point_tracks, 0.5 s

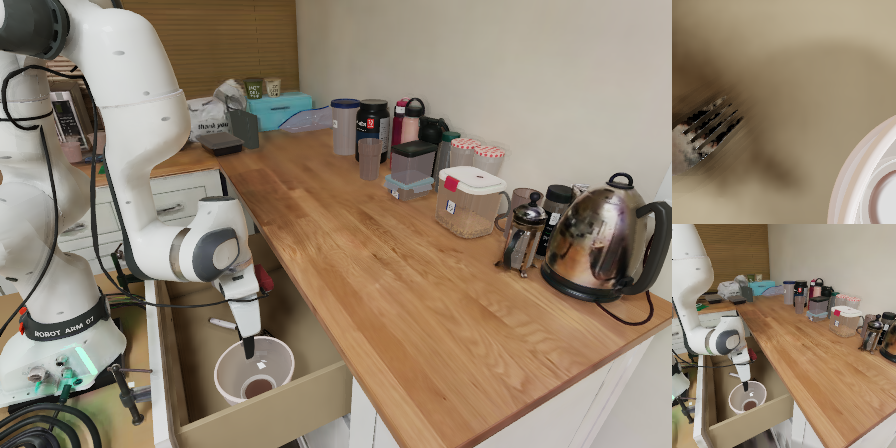R -196 268 801, 8 93 35, 44 28 -85, 40. Camera 484, 0 -88 -48
0: (238.3, 298.1, 0.760)
1: (244.5, 337.5, 0.827)
2: (250.9, 352.9, 0.776)

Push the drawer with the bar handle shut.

0: (231.3, 269.7, 0.702)
1: (236.3, 312.3, 0.774)
2: (243.1, 328.7, 0.724)
